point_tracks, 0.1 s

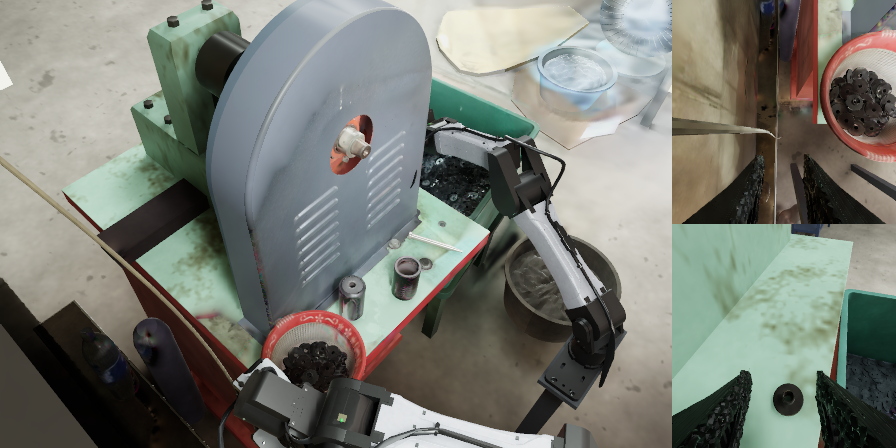R 48 -209 1381, -81 2 58, 40 -70 59, 46. L -85 290 810, -37 28 89, 67 -58 46, 29. Camera 1006, 0 -63 -78
0: (397.9, 134.4, 1.311)
1: (350.2, 148.1, 1.362)
2: (360.4, 131.7, 1.400)
10: (304.1, 427.9, 0.703)
11: (289.8, 411.6, 0.821)
12: (265.3, 436.7, 0.798)

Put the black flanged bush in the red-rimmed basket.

0: (397.1, 138.4, 1.327)
1: (350.7, 152.2, 1.382)
2: (361.6, 136.3, 1.420)
10: (304.2, 427.8, 0.703)
11: (290.0, 411.3, 0.821)
12: (265.3, 436.7, 0.798)
